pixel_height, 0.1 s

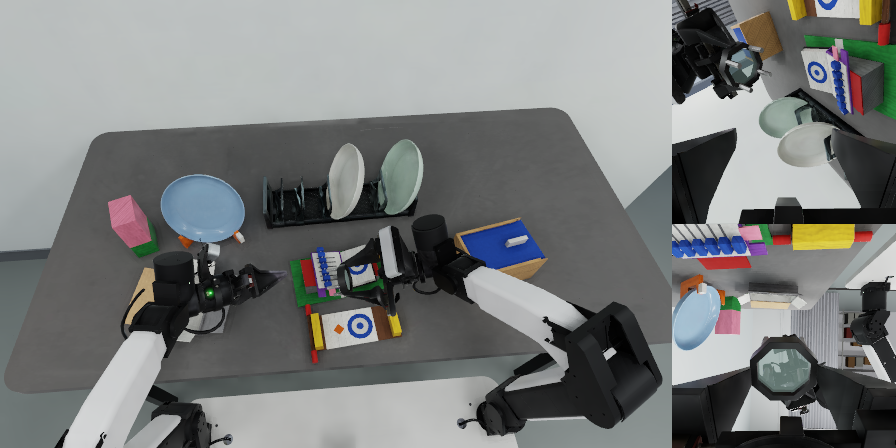R 22 698 330, -95 32 -4, 6 2 -100, 58. L -127 688 327, 83 37 42, -49 84 22, 79. Camera 878, 0 83 55, 100 1 0

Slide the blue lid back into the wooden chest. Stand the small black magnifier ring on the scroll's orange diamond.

R348289158503498466485 L251283186517480530501
